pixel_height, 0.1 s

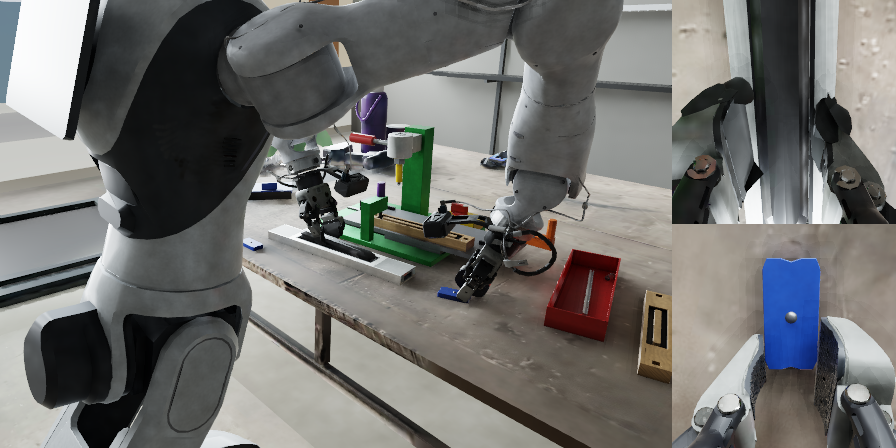R 230 431 784, -38 91 19, 45 0 89, 26. L -18 408 987, 31 92 -25, -64 1 -77, 28. Camera 445, 0 36 93, 100 0 0

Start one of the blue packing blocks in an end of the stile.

R465293014500500500474 L327239032498499497472
